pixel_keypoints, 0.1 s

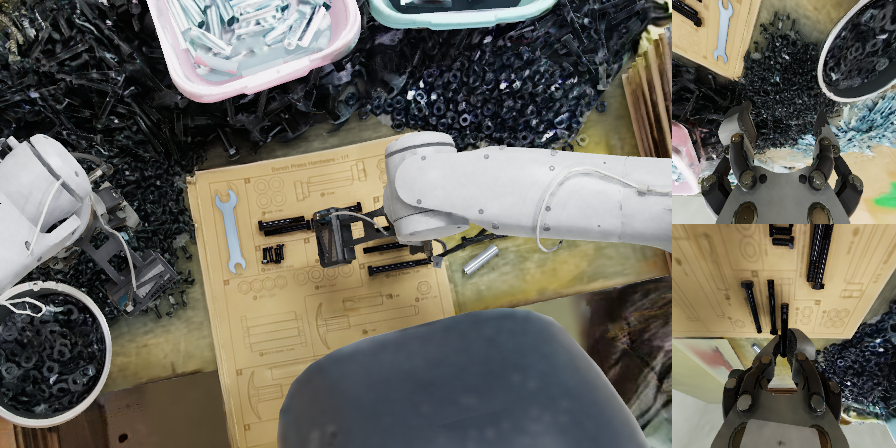R 94 0 1204, 0 16 99, -17 -97 16, 8. L -281 15 1088, 0 16 99, -74 67 -11, 79. Camera 1242, 0 -16 -99

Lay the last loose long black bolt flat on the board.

R570477511564512510561491509 L229494500224565500292475500
